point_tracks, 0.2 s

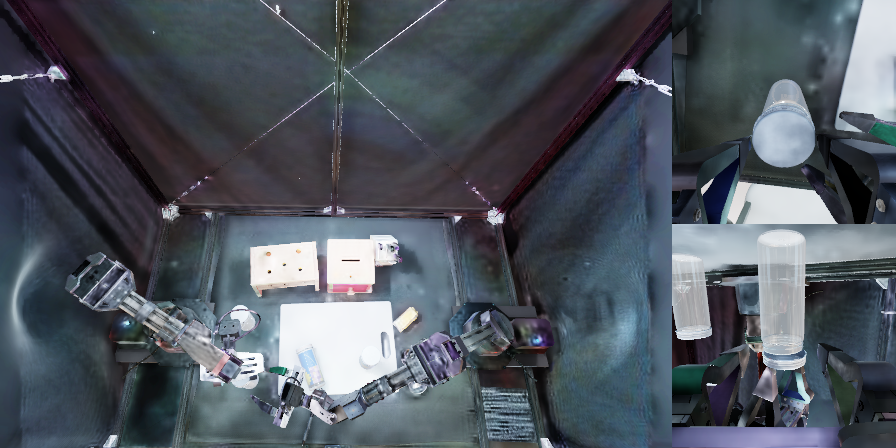R -207 433 1035, -93 -23 29, -34 83 -44, 63. L -255 399 1010, -3 45 89, 99 -11 9, 51. Camera 1237, 2 -45 -89
0: (299.6, 399.6, 1.000)
1: (266.0, 368.5, 1.053)
2: (253.0, 399.5, 1.017)
10: (229.6, 369.6, 0.903)
11: (253.2, 372.7, 1.013)
12: (226.0, 376.8, 1.007)

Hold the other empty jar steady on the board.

0: (291.1, 397.0, 1.023)
1: (258.7, 366.6, 1.076)
2: (245.7, 396.8, 1.040)
10: (229.6, 369.6, 0.903)
11: (245.5, 373.9, 1.011)
12: (233.7, 375.6, 1.009)
